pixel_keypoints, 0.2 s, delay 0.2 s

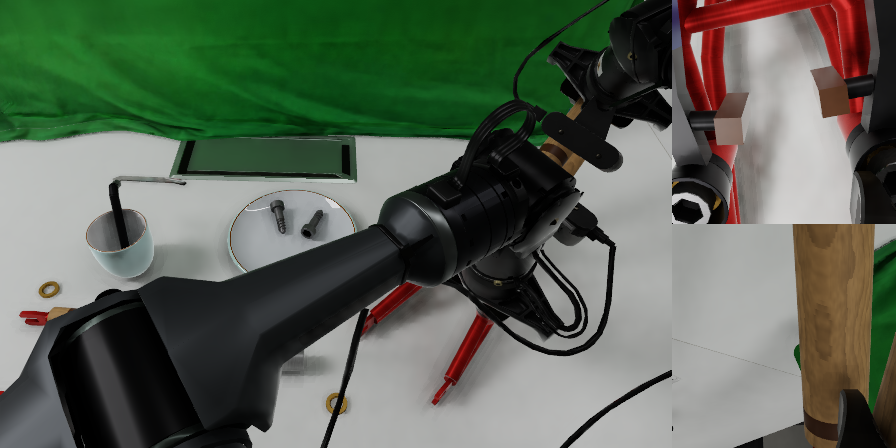R 319 -149 599, 26 3 97, -76 -61 22, 33. L 160 79 513, 18 47 86, 58 66 -48, 20. Camera 536, 3 -67 -75

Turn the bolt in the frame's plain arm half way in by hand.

R785273500772337501738306499 L665545505659634509644589505
